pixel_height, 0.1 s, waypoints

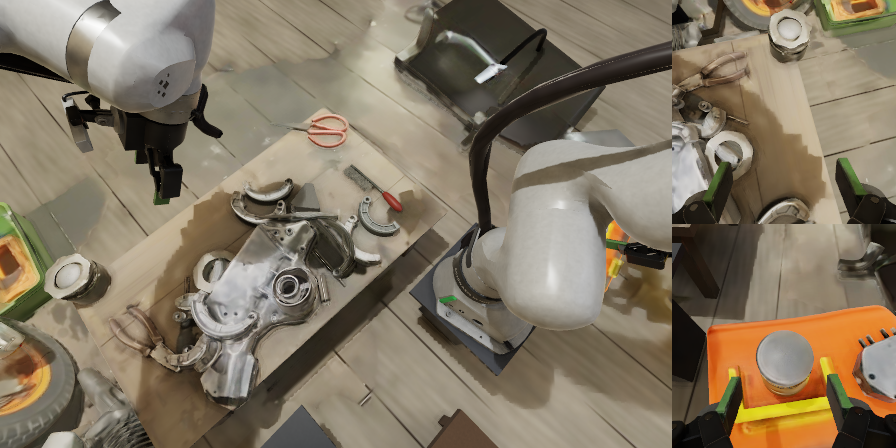R 626 716 285, -56 67 49, 66 0 75, 77. L -325 522 298, -46 84 -28, -53 0 85, 91. Camera 767, 0 92 39, 100 0 0

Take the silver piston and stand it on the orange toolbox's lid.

R626230068500499501499 L151183243501500497499
